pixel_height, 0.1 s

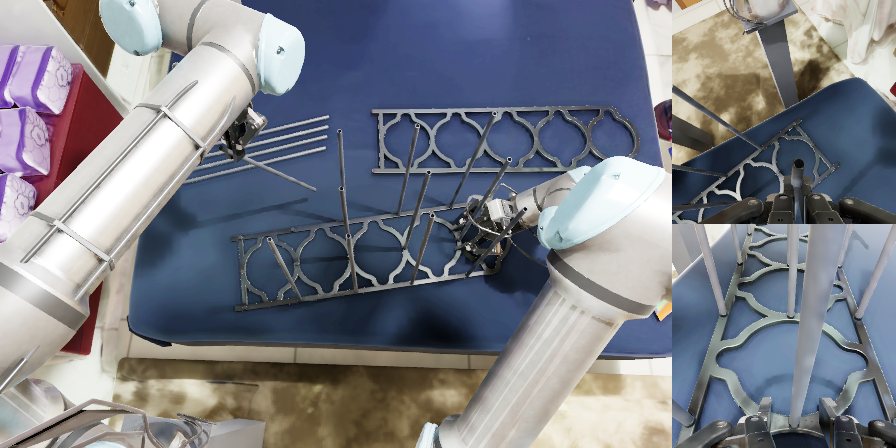R 239 1082 356, -66 74 -9, -14 0 99, 43. L -204 696 388, -7 91 -42, -87 15 48, 8. Camera 1104, -5 94 34, 100 5 0

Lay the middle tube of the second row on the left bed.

R459238022500500500499 L248131325506509467492
